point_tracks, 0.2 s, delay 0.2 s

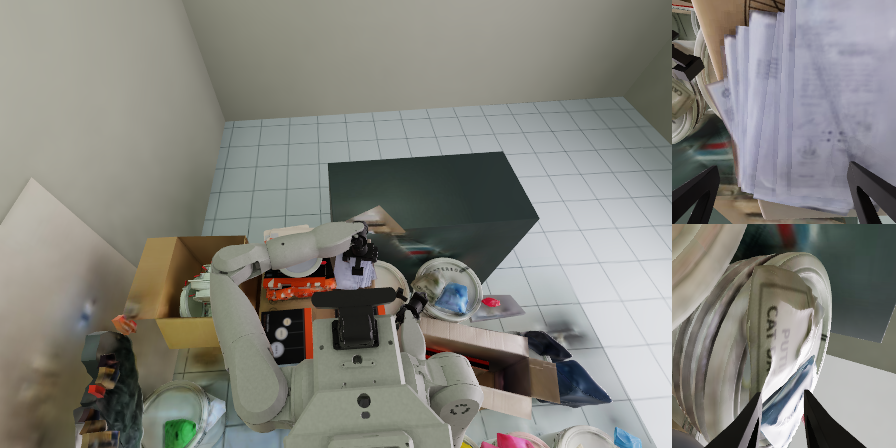R 399 333 1471, 55 -24 80, 33 -82 -47, 28. L 100 149 1298, 10 57 82, -99 -4 15, 87. Camera 1220, -2 -57 -82
0: (413.7, 308.3, 1.375)
1: (420.5, 300.3, 1.482)
2: (425.3, 292.8, 1.460)
10: (359.5, 245.7, 1.200)
11: (347.6, 260.0, 1.307)
12: (374.0, 261.7, 1.290)

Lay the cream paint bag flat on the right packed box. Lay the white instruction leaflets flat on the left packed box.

0: (413.2, 309.1, 1.408)
1: (420.1, 301.5, 1.515)
2: (425.0, 293.9, 1.492)
10: (359.0, 248.6, 1.222)
11: (347.0, 262.9, 1.327)
12: (373.4, 264.6, 1.311)
